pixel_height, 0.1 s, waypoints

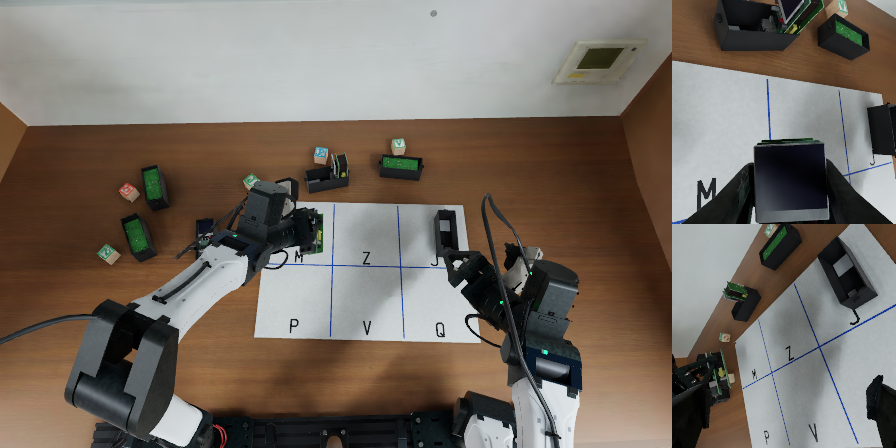R 227 707 264, -34 58 74, 61 73 -29, 93. L -50 776 398, 46 70 55, 86 -51 -6, 35. Camera 899, 0 89 45, 100 0 0

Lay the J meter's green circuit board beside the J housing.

R396265187509478553501 L320220164494501422486
